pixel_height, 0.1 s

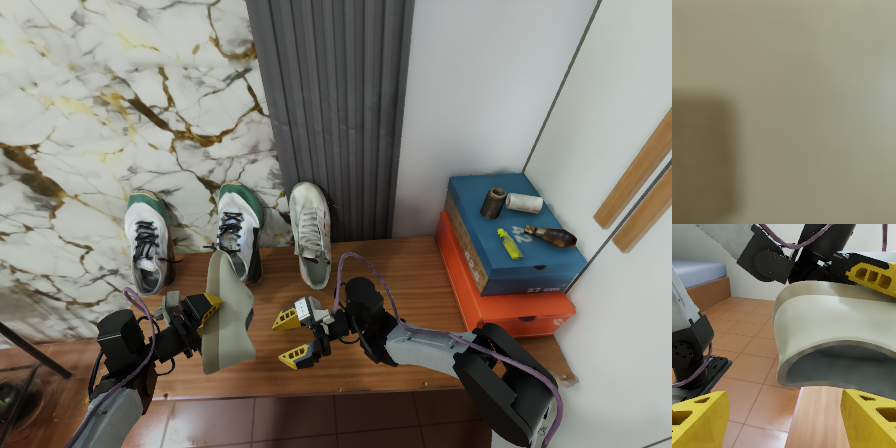R -118 649 303, -95 2 -30, -30 -5 95, 58. L -262 661 369, 73 17 66, 14 -99 9, 85. Camera 872, -1 72 69, 100 2 0

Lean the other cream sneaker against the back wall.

R279343223500498500501 L216309234511503502459
